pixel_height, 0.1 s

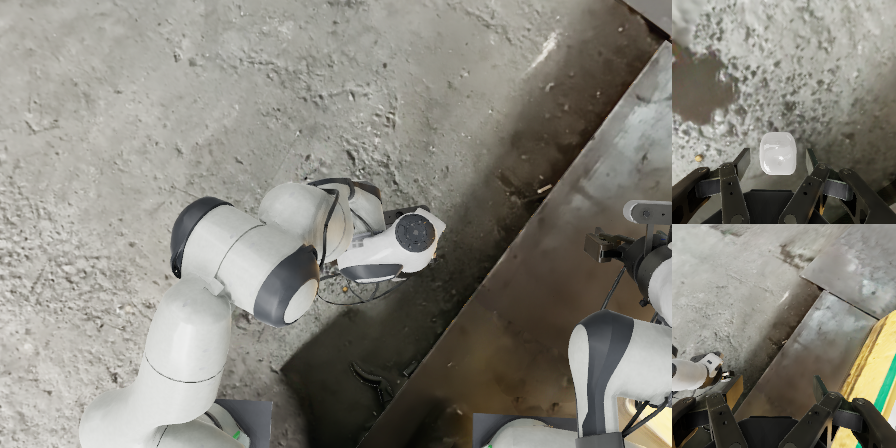R 439 1232 263, 4 88 48, 100 -2 -5, 87. L 132 1732 293, 1 100 -1, 98 -1 18, 73. Camera 1760, 0 98 22, 100 0 0

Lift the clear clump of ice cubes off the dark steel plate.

R627235528500500500501 L398270019501500501499
